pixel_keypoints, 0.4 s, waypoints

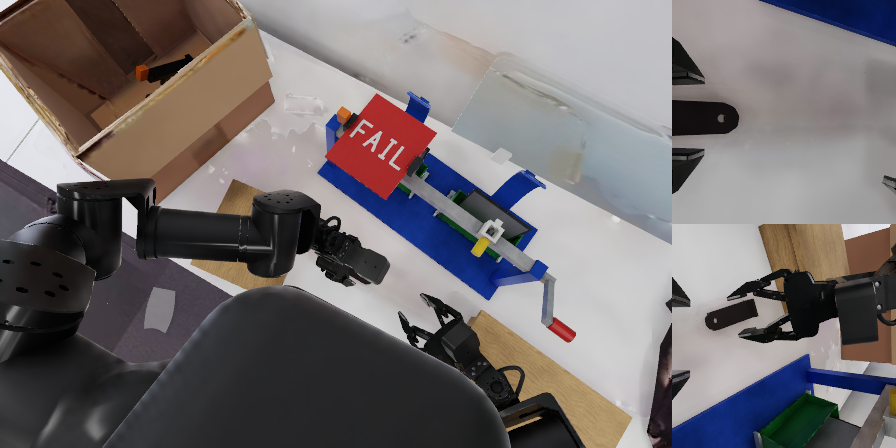R 152 165 834, -51 -52 69, 78 -61 12, 48. L 42 98 929, 39 41 83, -51 84 -17, 49. Camera 966, 0 -20 -98

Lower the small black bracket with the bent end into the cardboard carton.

R621693500563645500592609500 L496541515510591513527546514
